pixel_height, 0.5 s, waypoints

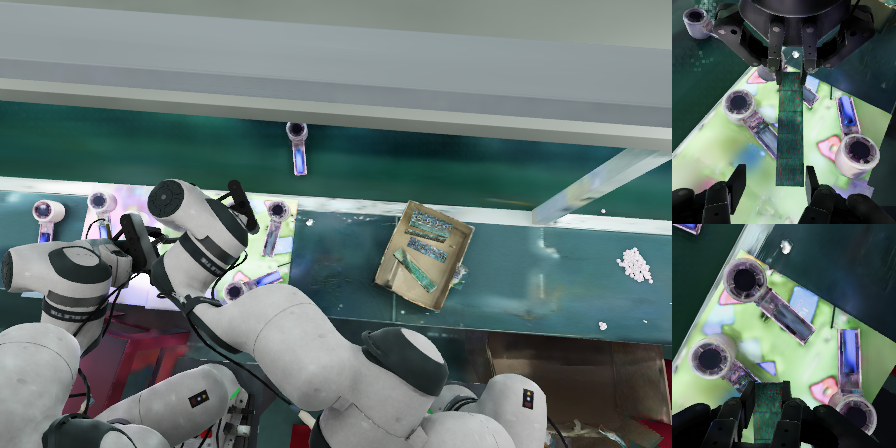R -251 1027 236, 10 99 5, 42 0 -91, 28. L -374 1007 191, 52 82 25, 43 0 -90, 56. Camera 1181, 0 97 25, 100 0 0

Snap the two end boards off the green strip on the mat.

R231232144500500500472 L180251173500501500501
